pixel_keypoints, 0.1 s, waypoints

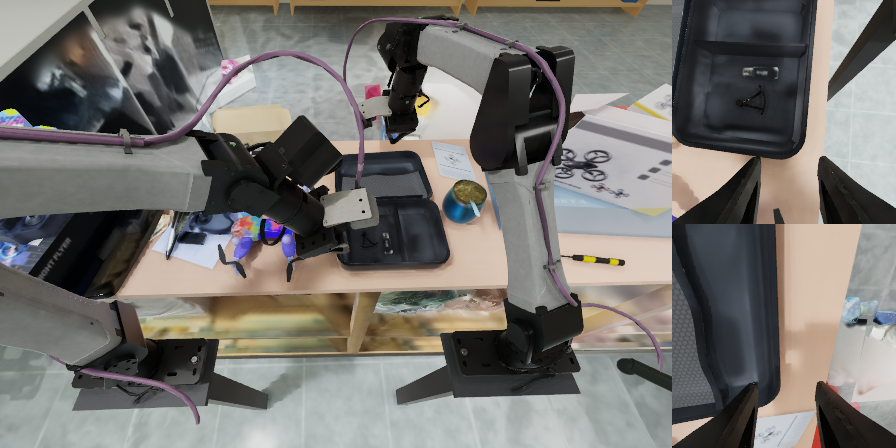R 140 -225 715, -2 38 93, -8 -92 38, 36. L 9 25 501, 53 37 76, 13 85 -50, 35. Camera 558, 1 -56 -83

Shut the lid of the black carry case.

R567307498557377501554352497 L468489528511552516510514512
